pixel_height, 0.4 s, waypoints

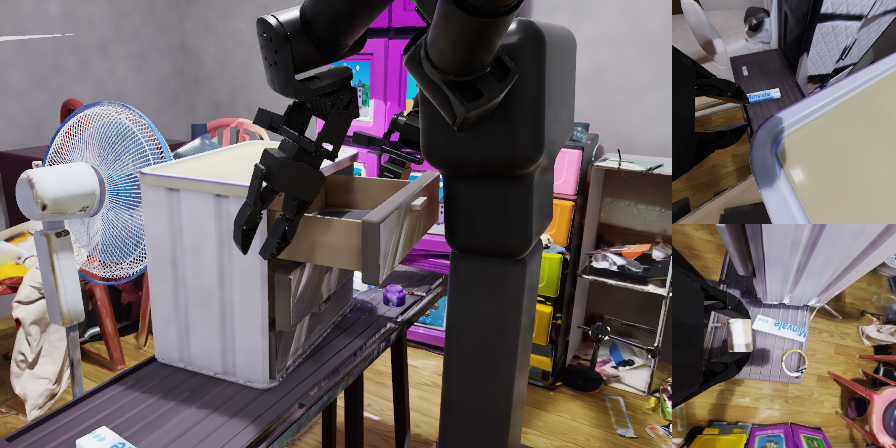R 103 376 1289, -30 95 5, 38 8 92, 57. L -116 263 751, -44 89 -9, 73 41 55, 34. Camera 540, 0 29 96, 100 0 0

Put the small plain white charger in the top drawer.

R384172301489457508482 L253281230507526519499
